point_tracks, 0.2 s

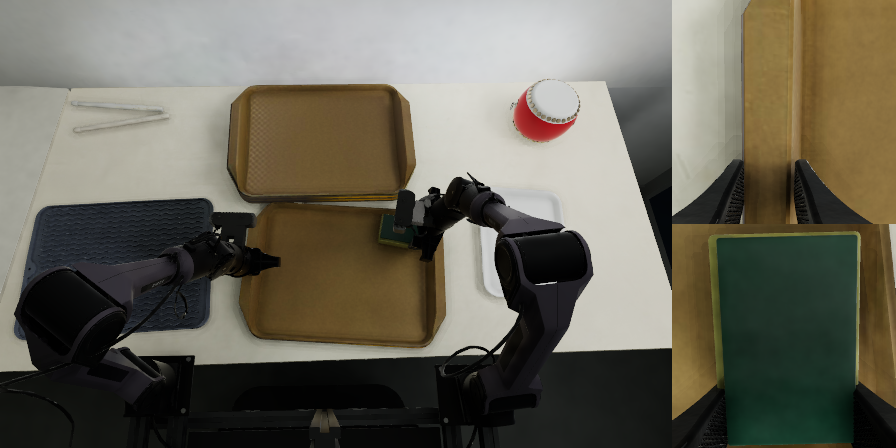R 179 20 978, -26 30 92, 19 -91 36, 57. L -186 81 933, 9 12 99, 100 2 -9, 27. Camera 942, 2 -36 -93
0: (441.1, 215.9, 0.868)
1: (413.4, 248.9, 0.964)
2: (417.7, 217.5, 0.992)
10: (230.9, 259.5, 0.814)
11: (259.9, 261.9, 0.931)
12: (238.6, 261.3, 0.935)

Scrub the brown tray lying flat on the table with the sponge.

0: (440.2, 222.5, 0.876)
1: (414.2, 246.6, 0.979)
2: (415.9, 232.2, 0.992)
10: (230.8, 260.0, 0.816)
11: (253.4, 262.7, 0.933)
12: (244.3, 262.5, 0.935)
